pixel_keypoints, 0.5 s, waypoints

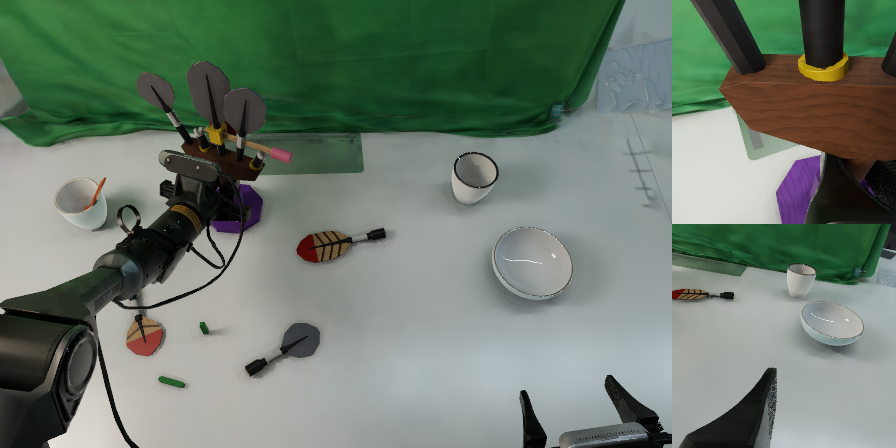R 284 209 674, -9 -65 76, 98 -18 -4, 99. L -177 -68 894, 29 -49 83, 94 30 -15, 22. Camera 824, 2 -51 -86

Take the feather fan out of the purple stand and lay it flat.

L345461439392407444379401441
